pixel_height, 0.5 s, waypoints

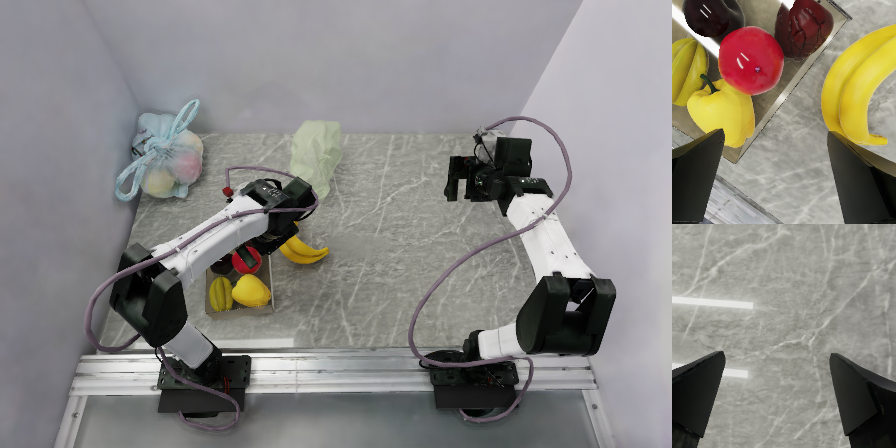R 333 749 565, -11 68 72, 99 5 11, 87. L -148 798 424, -39 86 34, 70 4 71, 86. Camera 950, 2 85 52, 100 -2 0

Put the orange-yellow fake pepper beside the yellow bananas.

R465189201 L238269143487488481499
